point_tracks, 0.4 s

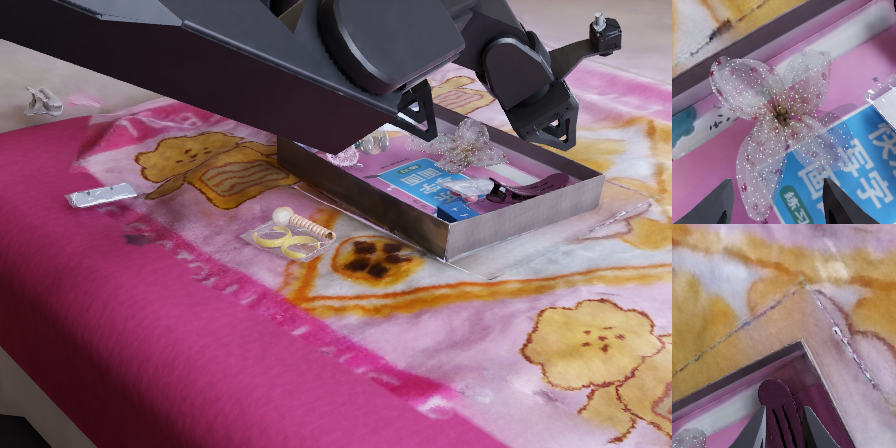R 245 -96 1075, 56 51 65, 18 69 -70, 19. L 105 -122 1189, 56 67 49, 12 51 -85, 48. Camera 491, 0 -89 -45
0: (513.9, 66.7, 0.996)
1: (556.4, 123.9, 1.088)
2: (568.7, 146.5, 1.061)
10: (369.4, 46.6, 1.130)
11: (429.4, 134.9, 1.160)
12: (418.2, 110.7, 1.218)

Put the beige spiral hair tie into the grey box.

0: (514.0, 66.5, 0.996)
1: (556.2, 123.3, 1.089)
2: (568.9, 146.5, 1.061)
10: (357.4, 27.2, 1.121)
11: (418.3, 118.8, 1.148)
12: (404.9, 91.8, 1.214)
